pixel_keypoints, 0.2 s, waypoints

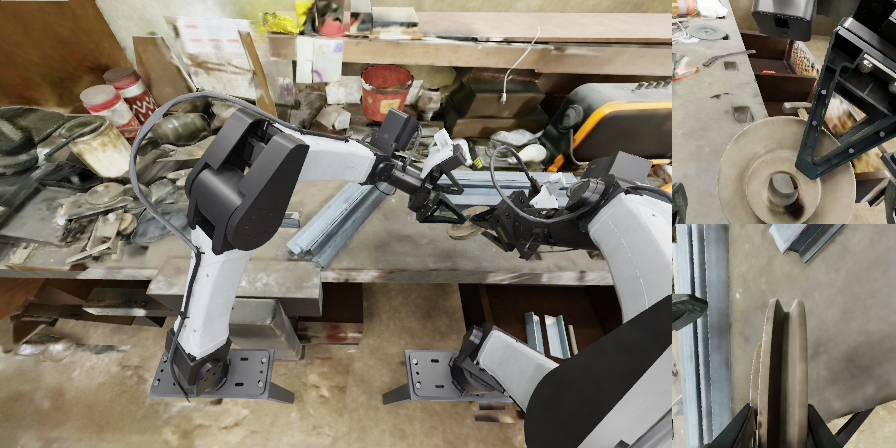R 281 -2 520, -32 -5 94, 61 75 25, 24. L 241 -43 530, 90 44 1, -30 63 -72, 98. Camera 561, 0 -58 -81

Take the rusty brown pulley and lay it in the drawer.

R713500486642483488646494480 L542421500596486501592441524
